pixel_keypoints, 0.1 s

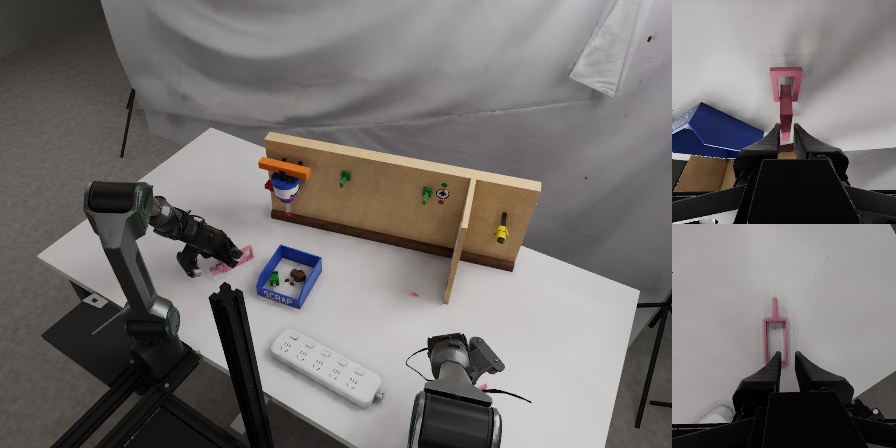R 239 343 1008, 25 61 75, 42 63 -65, 19. L -258 71 1310, 46 33 82, -60 -56 57, 18. Camera 1018, 0 -71 -70

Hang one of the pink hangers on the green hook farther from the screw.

R617727500617752498626773502 L367520500397538496401546504
